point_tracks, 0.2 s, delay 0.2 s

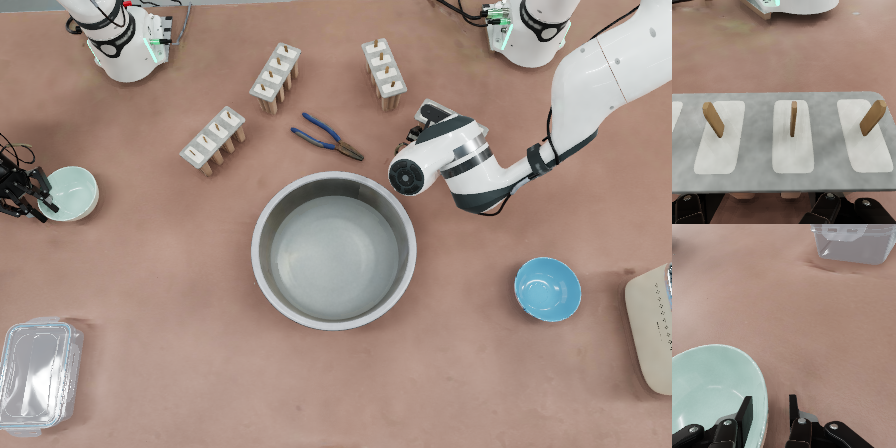R -674 -26 1090, 57 68 46, -77 63 2, 34. L 263 -204 1131, 40 -35 85, 85 50 -19, 71. Camera 1042, -3 -32 -95
0: (1.6, 175.4, 1.035)
1: (56.6, 205.4, 1.090)
2: (39.0, 220.1, 1.091)
10: (433.2, 150.7, 1.029)
11: (461.1, 148.6, 1.122)
12: (427.7, 131.3, 1.140)

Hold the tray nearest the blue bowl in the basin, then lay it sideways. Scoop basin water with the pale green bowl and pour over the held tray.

0: (1.6, 174.3, 1.031)
1: (56.7, 204.6, 1.085)
2: (39.0, 219.4, 1.086)
10: (433.1, 150.5, 1.029)
11: (461.1, 148.5, 1.122)
12: (427.4, 131.1, 1.140)
